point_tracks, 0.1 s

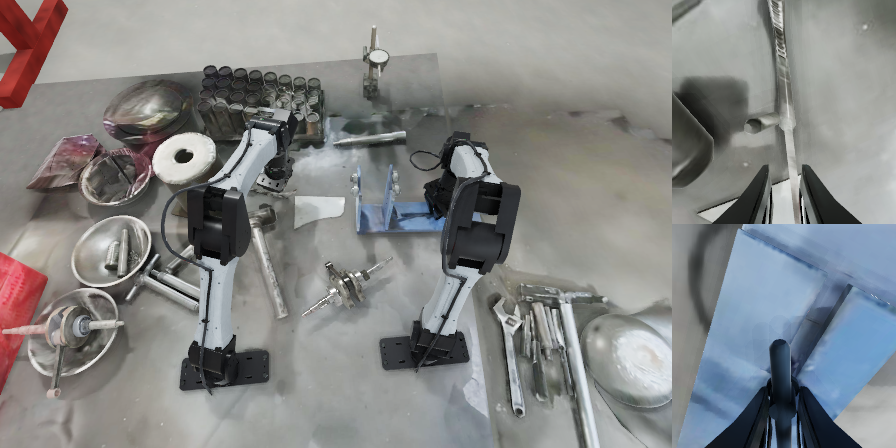R 270 -29 952, -1 49 87, 43 79 -43, 18. L -162 -103 977, -12 38 92, 32 -86 39, 19. Camera 873, -2 -48 -88
0: (449.4, 187.6, 0.847)
1: (432.5, 207.9, 0.960)
2: (440.2, 218.8, 0.944)
10: (275.6, 163.6, 0.866)
11: (280.0, 181.0, 0.984)
12: (274.6, 192.6, 0.969)

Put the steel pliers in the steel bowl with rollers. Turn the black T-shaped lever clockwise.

0: (450.1, 187.4, 0.848)
1: (436.0, 209.9, 0.958)
2: (440.1, 215.7, 0.949)
10: (279.1, 166.5, 0.876)
11: (283.7, 179.8, 0.998)
12: (277.4, 197.0, 0.977)
